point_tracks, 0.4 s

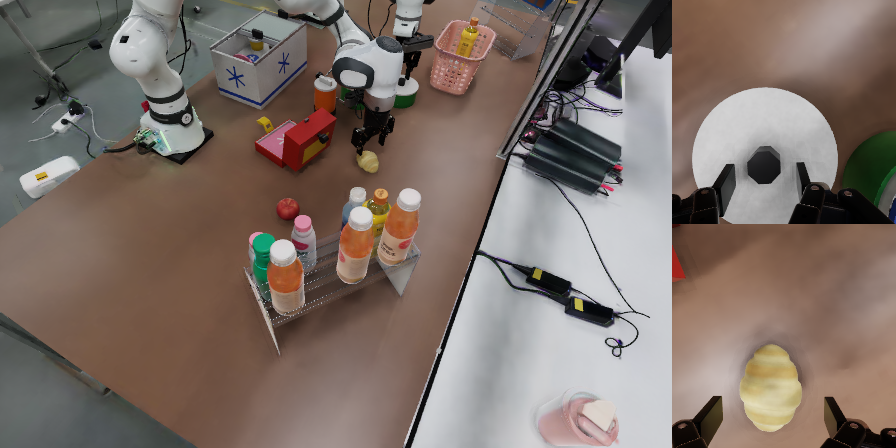R 111 -245 1195, -6 58 81, 83 -43 37, 84. L 248 -558 1407, 0 68 73, -90 33 -30, 55. Camera 877, 5 -59 -81
0: (375.7, 118.6, 1.097)
1: (357.3, 154.3, 1.176)
2: (382.6, 143.0, 1.214)
10: (405.2, 45.7, 1.319)
11: (392.7, 80.3, 1.396)
12: (409.1, 76.2, 1.418)

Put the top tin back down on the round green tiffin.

0: (373.8, 119.2, 1.096)
1: (355.4, 155.1, 1.173)
2: (380.9, 143.9, 1.212)
10: (406.1, 48.3, 1.318)
11: (393.9, 82.8, 1.395)
12: (410.2, 78.6, 1.417)
